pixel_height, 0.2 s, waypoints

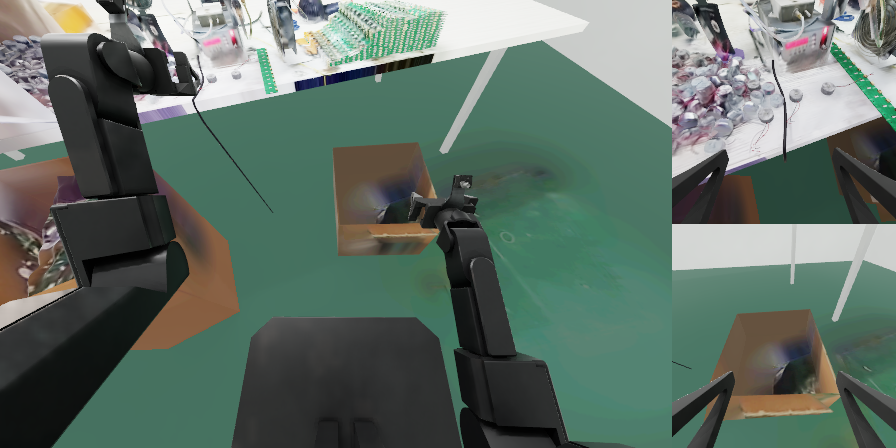R 249 437 334, 0 35 94, 100 1 0, 99. L -346 229 483, -3 54 84, 100 1 4, 99. Base. Camera 289, 0 87 50, 100 0 0

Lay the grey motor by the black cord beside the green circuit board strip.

L170066070503503500500 B500500500
